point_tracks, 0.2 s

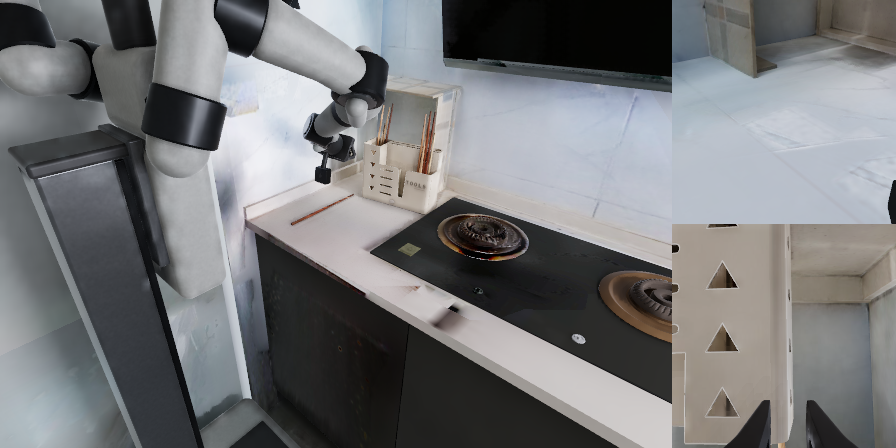R 42 -201 1155, 53 15 84, -77 -32 55, 14. L -114 -467 933, 54 24 80, -43 90 2, 89. Camera 557, -1 -87 -49
0: (327.9, 141.2, 1.055)
1: (355.4, 155.7, 1.146)
2: (346.0, 153.1, 1.164)
10: (250.1, -13.3, 0.836)
11: (277.0, 45.0, 0.934)
12: (297.0, 2.2, 0.932)

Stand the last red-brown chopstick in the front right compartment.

0: (322.1, 145.1, 1.080)
1: (345.9, 168.8, 1.168)
2: (336.7, 165.8, 1.188)
10: (250.2, -13.3, 0.836)
11: (277.0, 45.0, 0.934)
12: (297.0, 2.2, 0.932)
